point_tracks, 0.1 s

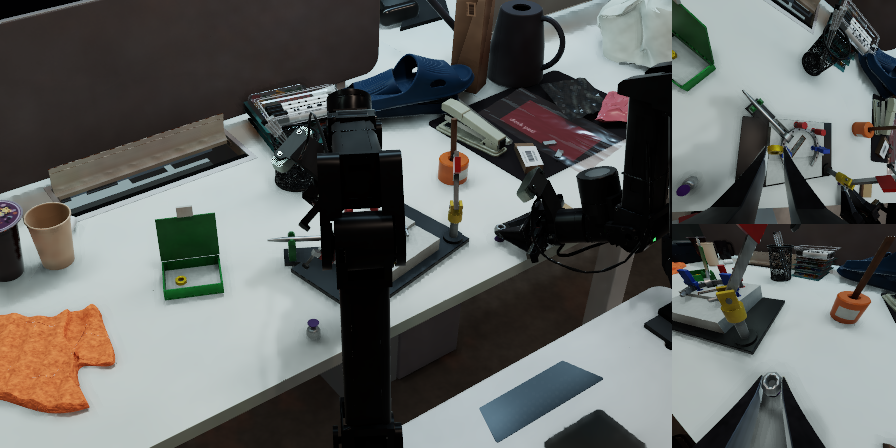R 287 11 1476, -83 5 56, 45 -54 71, 20. L -11 -33 1328, -20 31 93, 60 -71 37, 17. Camera 918, 0 -80 -60
0: (572.7, 226.7, 1.409)
1: (500.3, 236.7, 1.462)
2: (507.5, 223.9, 1.490)
10: (345.5, 173.7, 1.217)
11: (336.1, 193.9, 1.335)
12: (321.3, 210.9, 1.322)

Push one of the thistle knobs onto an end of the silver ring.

0: (572.9, 226.6, 1.409)
1: (501.2, 235.0, 1.465)
2: (506.8, 225.3, 1.487)
10: (383.9, 183.2, 1.222)
11: (363.8, 193.1, 1.339)
12: (350.8, 199.3, 1.332)
